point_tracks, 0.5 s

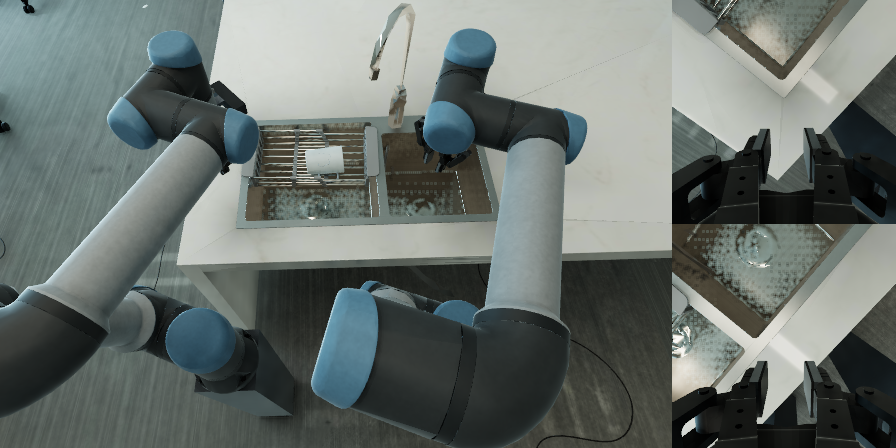R 217 -139 885, 2 47 88, 67 65 -36, 26. L -260 -136 900, 1 51 86, 67 64 -38, 24. Camera 989, -2 -49 -87
0: (447.2, 122.7, 0.779)
1: (427.1, 154.4, 0.893)
2: (443.1, 166.8, 0.876)
10: (203.5, 124.3, 0.797)
11: (224.9, 168.9, 0.892)
12: (213.8, 157.4, 0.909)

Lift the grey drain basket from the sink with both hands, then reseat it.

0: (434.1, 125.6, 0.809)
1: (416.6, 155.4, 0.923)
2: (430.7, 168.4, 0.906)
10: (210.9, 118.7, 0.832)
11: (230.1, 162.5, 0.926)
12: (220.5, 150.7, 0.944)
